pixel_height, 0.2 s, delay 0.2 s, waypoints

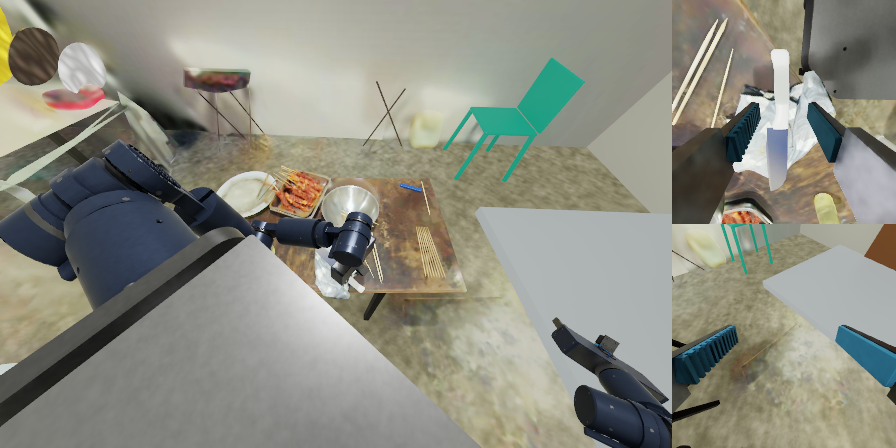R 679 673 86, 49 65 58, 76 1 -65, 92. L 55 713 282, 0 100 0, -65 0 -76, 45. Base. Head 41 55. Camera 809, 0 83 57, 100 0 0

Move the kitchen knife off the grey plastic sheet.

R577334137500500500500 L349276041500502501490 B500500500
